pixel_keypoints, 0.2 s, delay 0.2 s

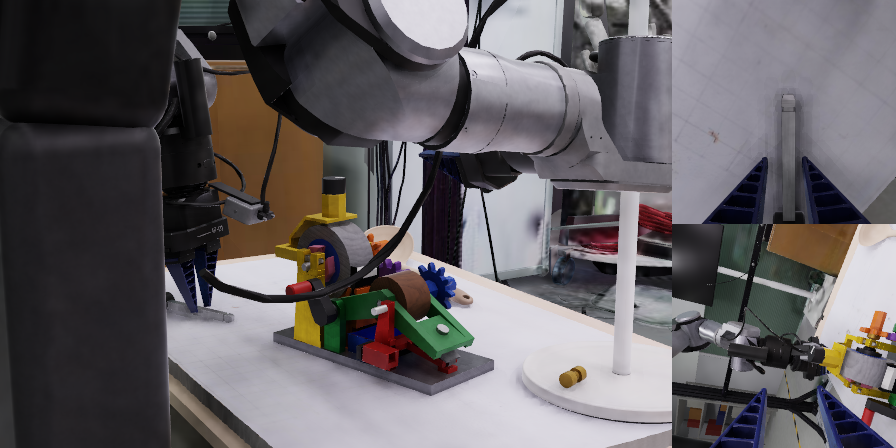R 90 -93 1016, -48 -8 87, 33 90 26, 41. L -177 103 1280, 17 98 12, -44 19 -88, 28. Camera 385, 0 -98 -21

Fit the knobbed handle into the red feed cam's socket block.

R656366500575322499596410500 L348490500355631500375617500
